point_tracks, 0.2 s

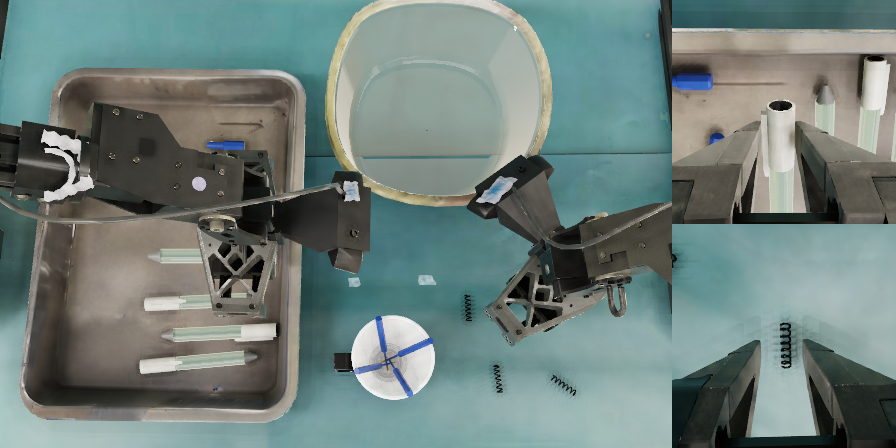R 220 80 791, 0 27 96, 81 -56 16, 23. L -86 31 748, 2 26 97, -3 97 -26, 17. Camera 812, 0 -26 -97
0: (572.7, 275.2, 0.675)
1: (522.9, 308.9, 0.788)
2: (552.8, 286.2, 0.794)
10: (234.9, 224.1, 0.633)
11: (252.0, 271.7, 0.744)
12: (254.0, 236.9, 0.753)

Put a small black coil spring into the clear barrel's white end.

0: (570.6, 274.4, 0.683)
1: (522.2, 307.5, 0.795)
2: (551.5, 285.7, 0.801)
10: (234.9, 223.9, 0.633)
11: (252.5, 263.5, 0.746)
12: (253.6, 244.5, 0.751)
